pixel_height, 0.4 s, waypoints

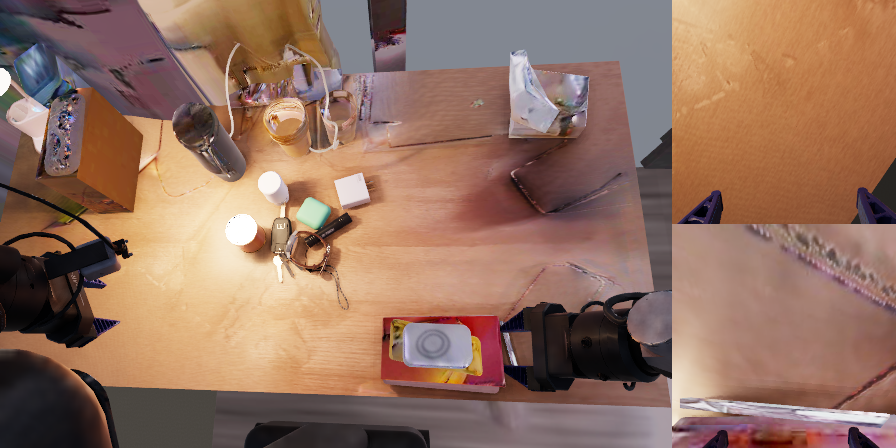R 160 839 32, -49 87 3, -4 1 -100, 53. L -425 672 93, 15 99 7, 47 0 -88, 61. Camera 857, -12 95 28, 99 13 0

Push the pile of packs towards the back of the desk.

R470349017500500500501 L115317160491499517494
